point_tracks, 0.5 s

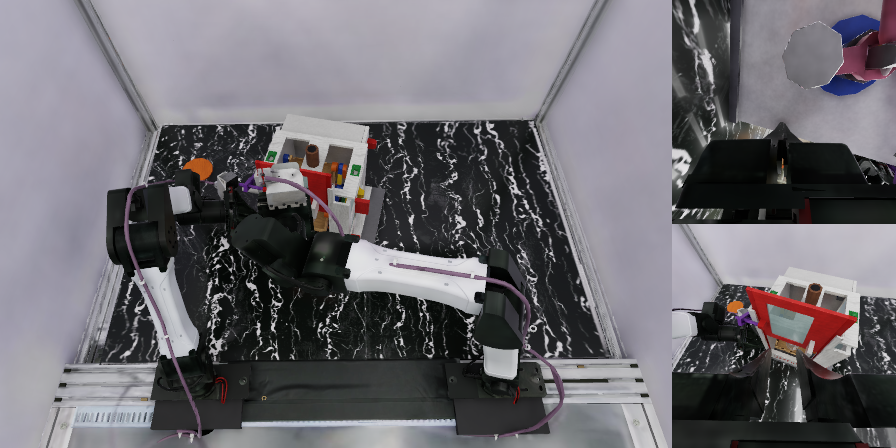R -90 -34 801, -12 -70 70, 99 -12 5, 35. L -173 -7 1031, 96 -5 28, 18 -66 -73, 0. Camera 959, -1 -52 -86
0: (290.6, 254.1, 0.717)
1: (273.1, 207.5, 0.800)
2: (302.7, 204.0, 0.802)
10: (211.9, 223.8, 0.997)
11: (264.1, 218.5, 1.023)
12: (263.6, 224.0, 1.038)

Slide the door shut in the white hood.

0: (290.5, 254.0, 0.717)
1: (272.8, 207.4, 0.800)
2: (302.8, 204.0, 0.802)
10: (221.2, 228.0, 0.994)
11: (273.7, 224.1, 1.014)
12: (273.3, 230.0, 1.028)
